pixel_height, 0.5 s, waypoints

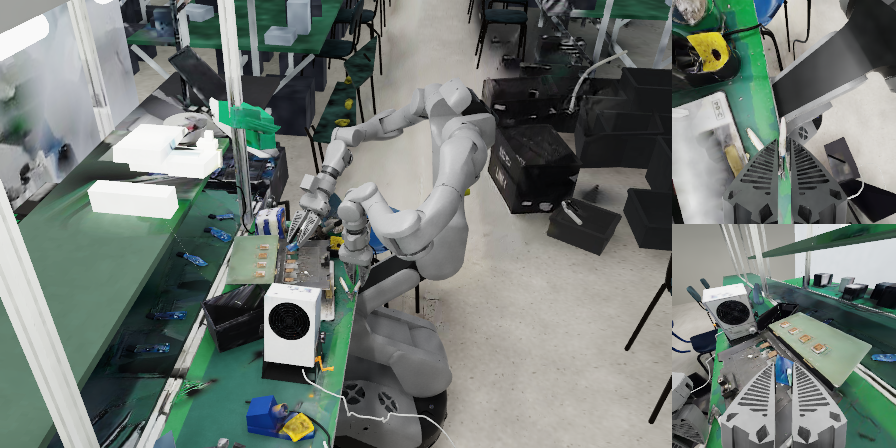R -129 1120 1541, -42 57 -71, -82 9 56, 30. L 73 1244 1489, 7 98 16, 94 -1 -35, 20. Camera 1275, 0 56 83, 100 0 0

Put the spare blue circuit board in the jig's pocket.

R306246146514491502489 L358281031500500500502
